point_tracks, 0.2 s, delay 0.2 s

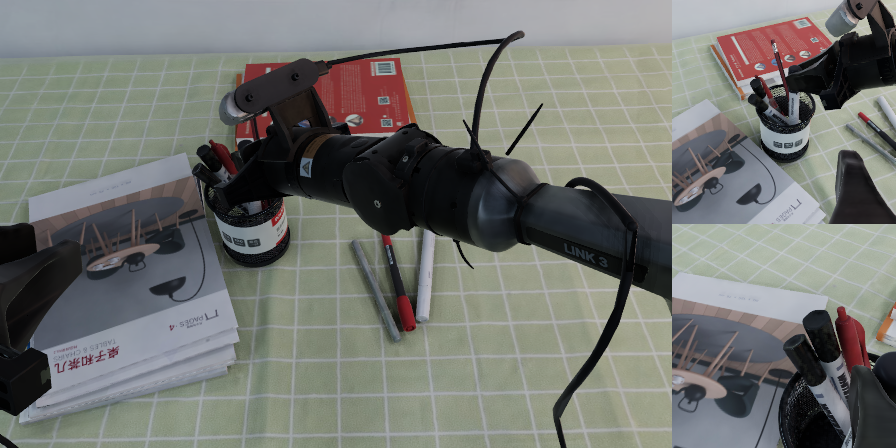R -87 -69 574, -59 -16 79, 75 -47 46, 17. L -166 17 314, 38 -40 84, 91 30 -27, 26. Camera 558, -3 -62 -78
0: (316.6, 165.0, 0.479)
1: (235.5, 163.9, 0.565)
2: (265.4, 148.8, 0.582)
10: (-223.2, 394.3, 0.214)
11: (69.9, 268.0, 0.308)
12: (6.2, 242.0, 0.320)

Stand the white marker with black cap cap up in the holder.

0: (315.0, 175.9, 0.488)
1: (237.0, 173.8, 0.576)
2: (264.4, 159.9, 0.592)
10: (-223.4, 394.1, 0.214)
11: (70.5, 268.2, 0.307)
12: (5.7, 241.8, 0.320)
